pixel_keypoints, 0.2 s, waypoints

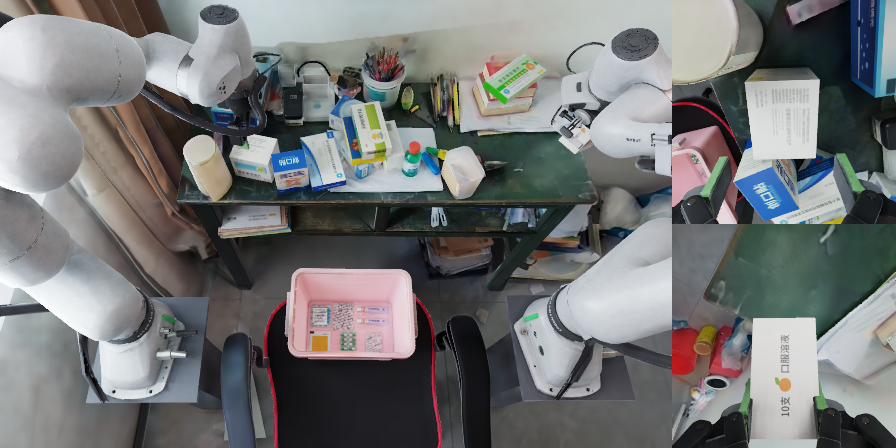R 596 -230 1109, 28 22 94, -63 -69 35, 49. L -207 -223 1144, 0 45 89, 24 -87 43, 90. Camera 1083, -1 -44 -90

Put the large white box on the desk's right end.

R762323502755362508745351496 L407314500424336501408393499
